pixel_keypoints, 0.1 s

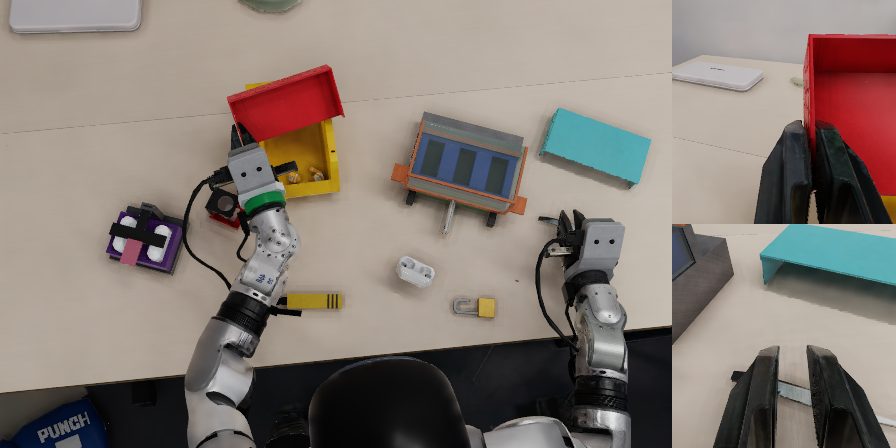R 346 -13 937, -2 -82 58, 100 -2 1, 16. L -135 -130 878, -34 -90 27, 94 -33 8, 3. Camera 930, 0 -26 -96

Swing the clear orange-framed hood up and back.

R741600497699497494725491496 L432485516410361491397367492
